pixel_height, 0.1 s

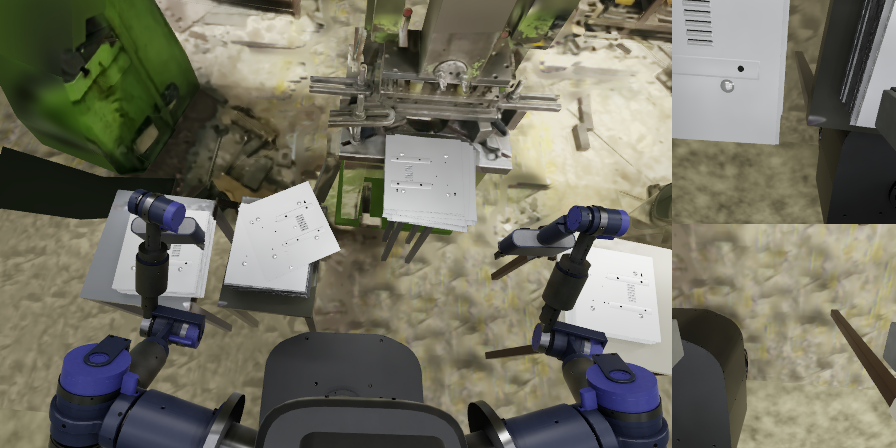R 534 1106 336, -2 100 3, 100 2 -2, 90. L -417 1107 362, -2 100 1, 100 2 0, 90. Camera 1347, 2 93 36, 100 -2 0

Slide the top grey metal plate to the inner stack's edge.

L185246240500500500500
